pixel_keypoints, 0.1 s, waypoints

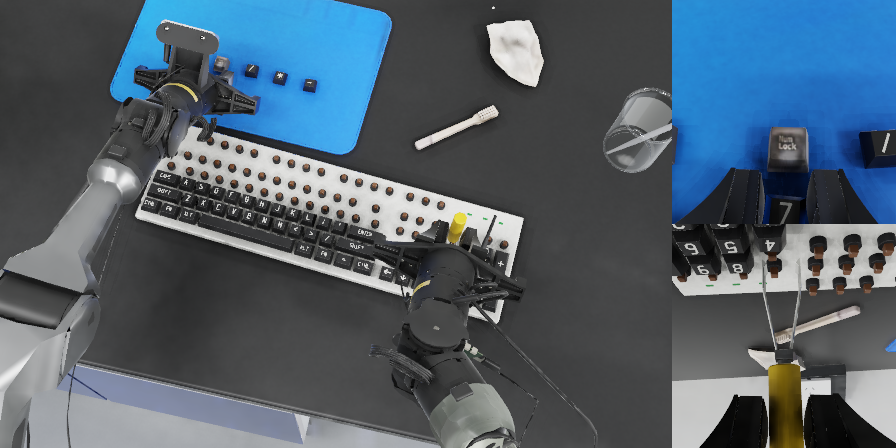R 132 13 931, 23 -48 84, -96 -28 10, 13. L -164 -198 1119, 20 -42 88, 96 28 -8, 16. Camera 990, 0 -36 -93

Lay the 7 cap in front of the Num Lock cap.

R604606500626521501609514499 L349311495389262490376257489
